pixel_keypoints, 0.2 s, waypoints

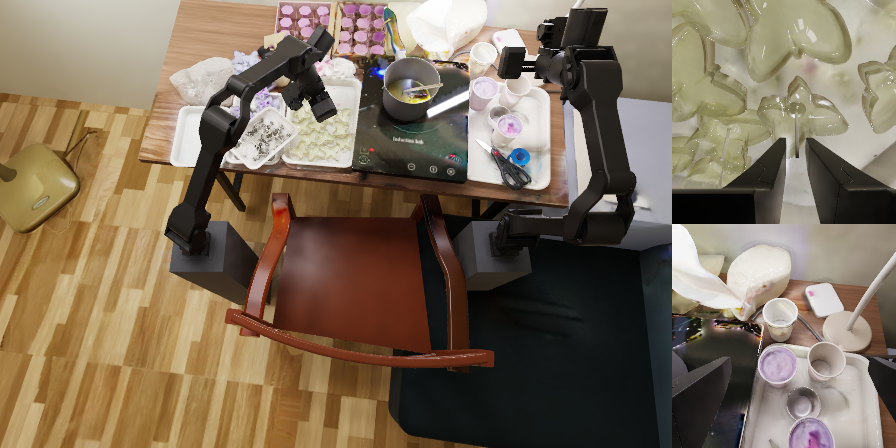R 435 -367 861, 2 -51 86, 100 1 -2, 86. L -42 -355 1128, 23 18 96, -39 -88 26, 12. Camera 993, -1 -32 -95

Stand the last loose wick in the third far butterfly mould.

R720267500671253500719253500 L472278477481305480487321478
